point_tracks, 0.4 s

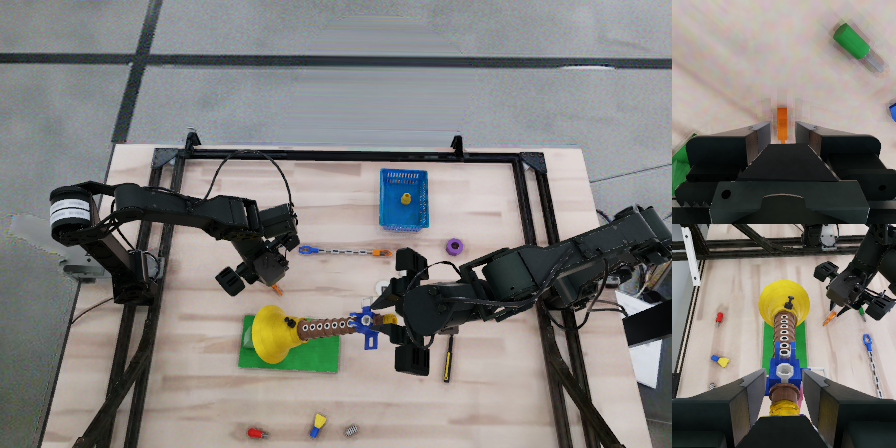R 65 152 777, -69 27 67, 5 -91 42, 30. L -153 116 1063, 18 58 79, 74 -61 28, 20. Camera 1045, 0 -42 -91
0: (436.9, 306.0, 0.697)
1: (375.3, 332.7, 0.767)
2: (375.9, 302.5, 0.788)
10: (250.0, 246.9, 0.968)
11: (274.5, 270.3, 1.069)
12: (260.4, 281.9, 1.058)

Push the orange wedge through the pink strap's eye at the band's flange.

0: (436.8, 306.0, 0.697)
1: (375.3, 333.0, 0.767)
2: (375.8, 302.3, 0.788)
10: (250.5, 248.6, 0.973)
11: (274.8, 271.7, 1.074)
12: (261.0, 283.2, 1.063)
